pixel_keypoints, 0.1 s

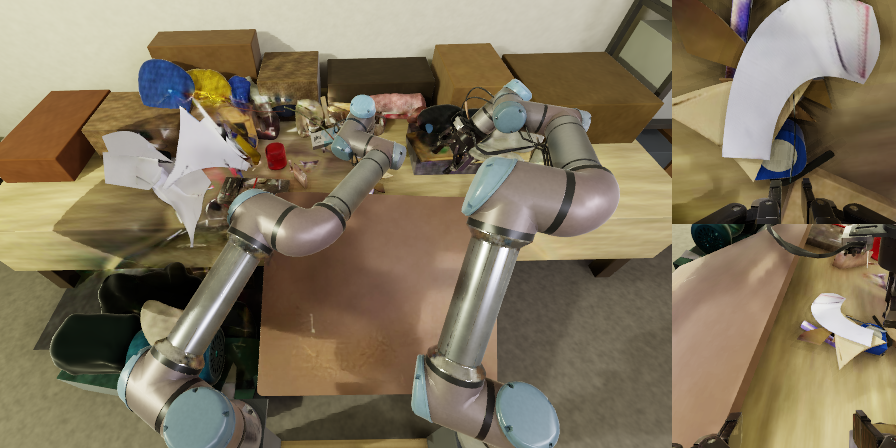R 349 -207 1136, -53 54 66, -23 -84 50, 88. L 107 -270 1306, 9 27 96, -99 -8 11, 18. Camera 922, -2 -63 -78

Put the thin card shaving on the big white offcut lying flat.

R630372500609429498595390502 L527379514523402512530402513
